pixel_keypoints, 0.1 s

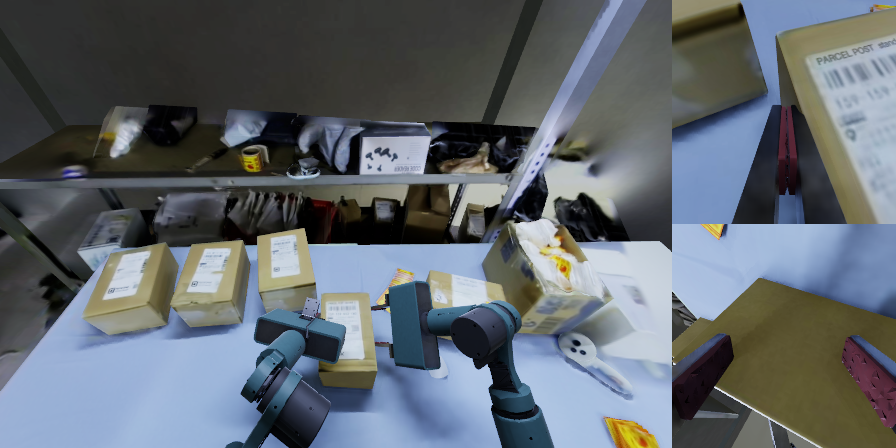R 92 230 622, -54 32 78, 1 93 -38, 67. L -43 209 614, 18 6 98, 97 18 -19, 0. Base. Camera 665, 0 -74 -68

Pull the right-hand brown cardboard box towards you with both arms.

R581657483539631484542689488 L460674486484648487476644488 B500500500
